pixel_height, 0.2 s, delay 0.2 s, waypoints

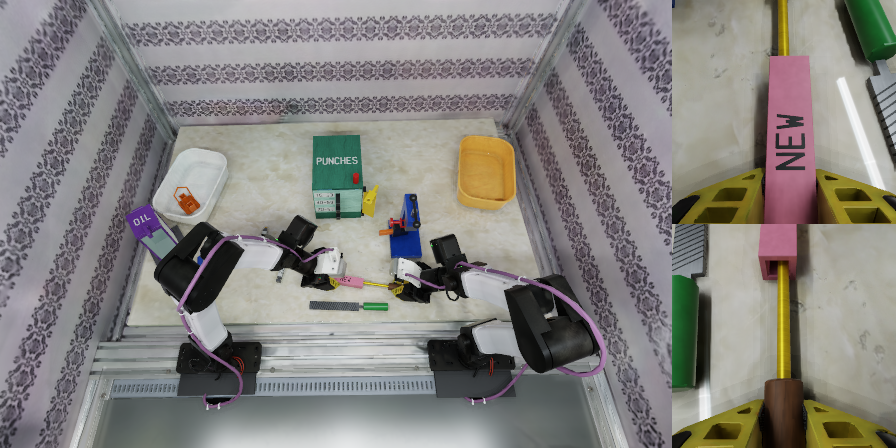R 142 943 336, -71 70 10, 16 1 99, 18. L -17 944 360, 72 68 -13, -18 0 -98, 22. Camera 957, -2 87 49, 100 2 0

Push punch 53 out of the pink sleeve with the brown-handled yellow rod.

R397286014501501500522 L335280012500500500519
